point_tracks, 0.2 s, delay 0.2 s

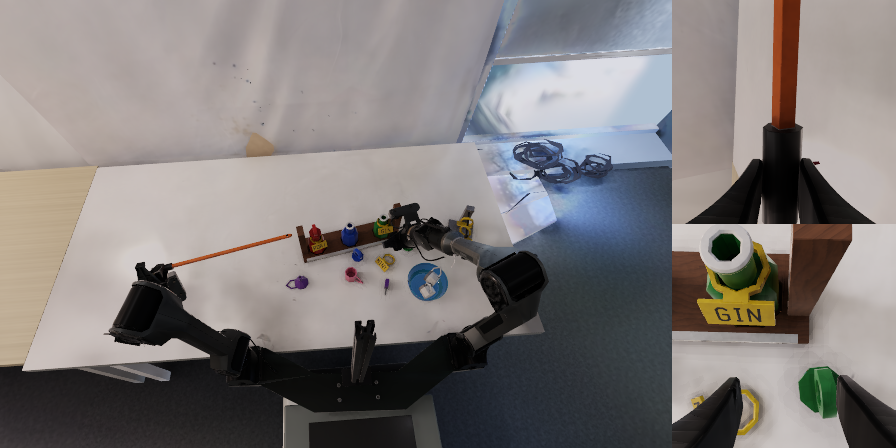R 205 43 1068, -11 9 99, 95 -27 13, 55. L -500 134 1000, -13 -54 83, 14 82 55, 20. Camera 1031, -3 -52 -86
0: (416.1, 235.6, 0.949)
1: (391.5, 241.3, 1.063)
2: (414.1, 234.5, 1.073)
10: (148.0, 301.0, 0.899)
11: (164.4, 276.1, 1.011)
12: (158.5, 265.5, 0.989)

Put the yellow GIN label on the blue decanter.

0: (406.4, 231.7, 0.951)
1: (382.6, 236.3, 1.066)
2: (406.3, 229.9, 1.075)
10: (148.0, 300.9, 0.899)
11: (162.9, 273.4, 1.005)
12: (160.0, 268.1, 0.994)
